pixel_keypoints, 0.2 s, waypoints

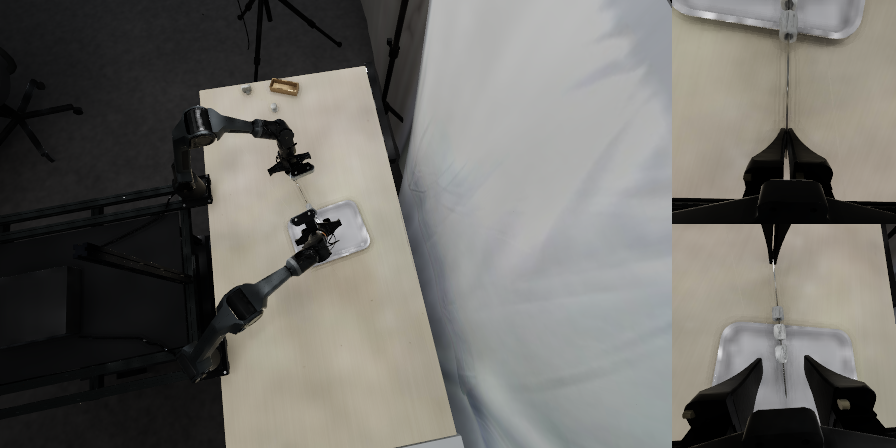R -64 8 1159, -7 -27 96, 90 -43 -5, 54. L -160 -179 1257, 12 54 83, -89 42 -15, 2. Camera 1200, 0 -28 -96

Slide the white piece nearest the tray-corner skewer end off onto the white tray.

R483518505473508503489496504 L451392500457428501459426499
